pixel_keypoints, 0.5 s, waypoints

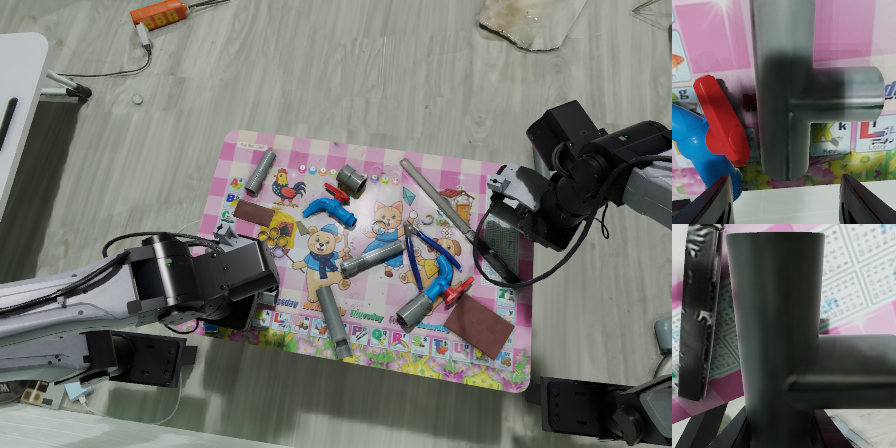R 319 9 666, 6 33 94, 59 -77 23, 26. L -161 128 661, 5 29 96, 97 22 -12, 53. Camera 726, -5 -29 -96

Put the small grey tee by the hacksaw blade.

R725472545689514545695498535 L375608501425629500379612502
